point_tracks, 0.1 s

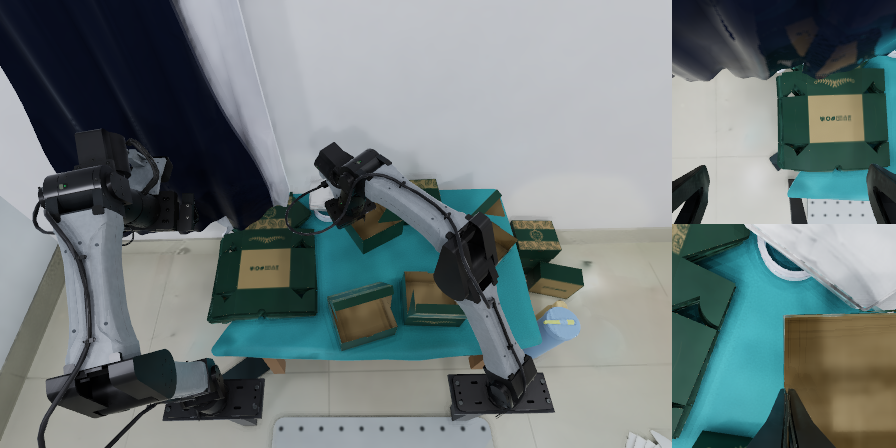R 26 -13 920, -8 35 93, 87 -43 24, 2. L -320 -12 714, 3 11 99, 100 -3 -2, 98. Camera 903, -2 -55 -84
0: (352.6, 199.0, 0.808)
1: (342.5, 220.8, 0.917)
2: (350.3, 217.0, 0.923)
10: (133.0, 207.9, 0.595)
11: (199.1, 216.4, 0.713)
12: (138.1, 218.5, 0.716)

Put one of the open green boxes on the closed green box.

0: (364.5, 187.7, 0.786)
1: (350.1, 211.7, 0.894)
2: (356.3, 207.1, 0.901)
10: (132.9, 207.8, 0.595)
11: (199.1, 216.4, 0.713)
12: (138.0, 218.4, 0.716)
